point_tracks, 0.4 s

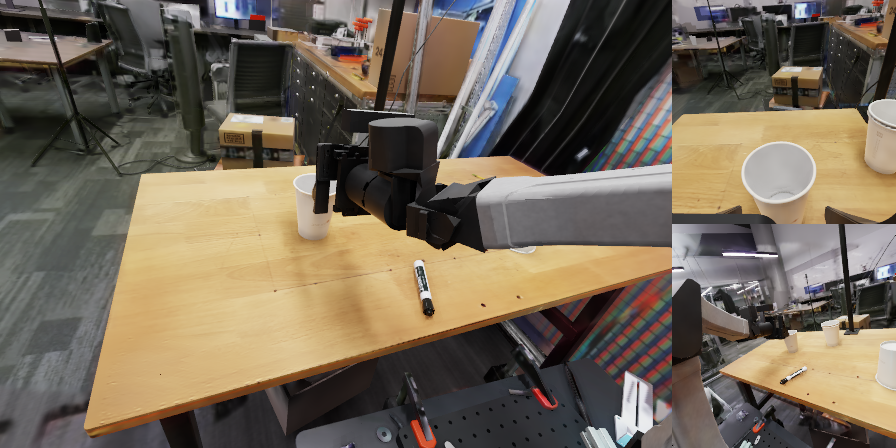R 0 -49 550, -39 -37 84, 92 -7 40, 71. Camera 393, 11 -82 -56
0: (370.1, 220.7, 0.449)
1: (310.2, 195.9, 0.532)
2: (359.8, 193.8, 0.568)

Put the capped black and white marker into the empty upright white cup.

0: (423.0, 202.8, 0.442)
1: (364.7, 217.3, 0.546)
2: (409.5, 218.5, 0.567)
